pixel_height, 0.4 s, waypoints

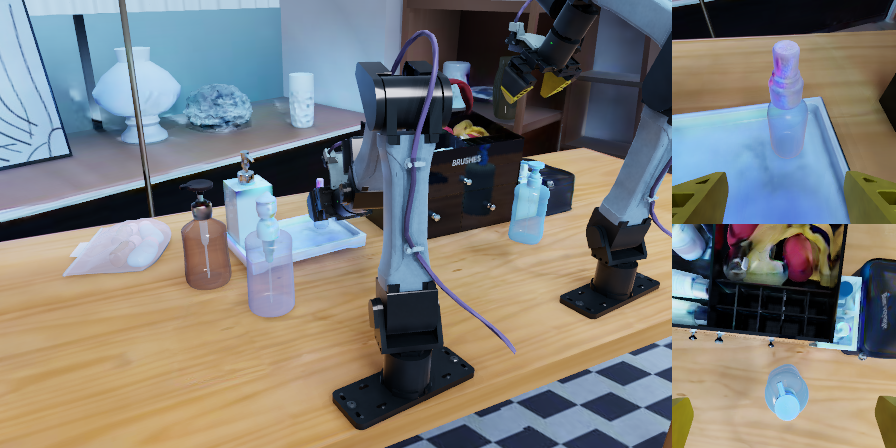R 384 199 1086, -24 87 43, 85 -2 53, 93. L -9 414 1025, -33 44 84, 93 0 36, 57. Camera 503, 0 41 91, 100 0 0

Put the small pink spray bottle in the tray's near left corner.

R529094305 L325202079504501500501
